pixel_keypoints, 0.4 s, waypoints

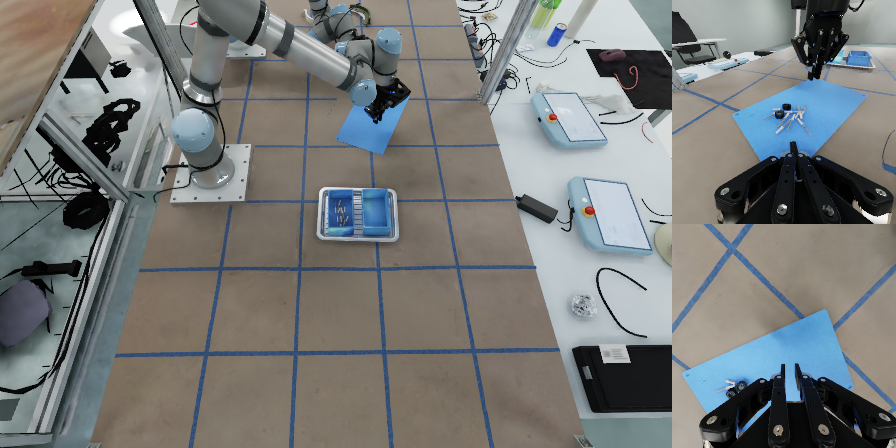R 152 -385 1275, 0 48 88, -72 61 -33, 18. L 127 -547 1410, 36 92 13, -90 38 -21, 0. Camera 993, 0 -48 -88

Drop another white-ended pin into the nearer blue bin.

R536269570535306563531311565 L521255500529300500533298500
